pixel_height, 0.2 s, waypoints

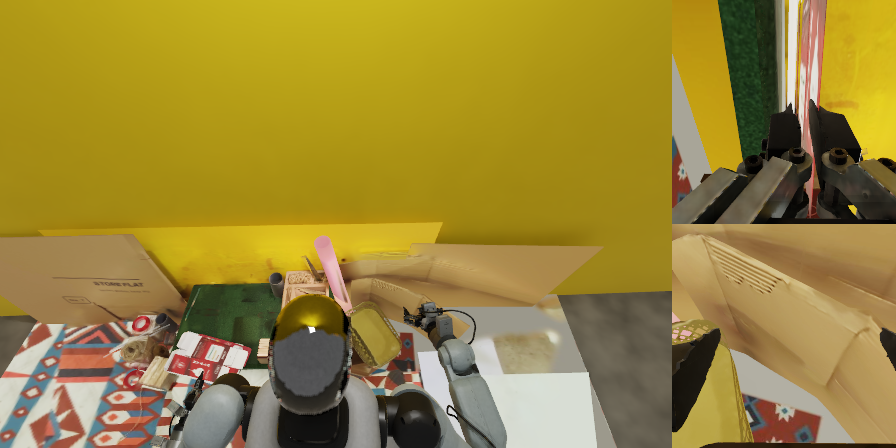R 309 1149 504, -18 57 80, 98 0 22, 92. L -513 1308 292, 11 1 99, 1 -100 1, 8. Camera 1322, 0 79 62, 100 0 0

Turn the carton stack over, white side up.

L200367063500501511492
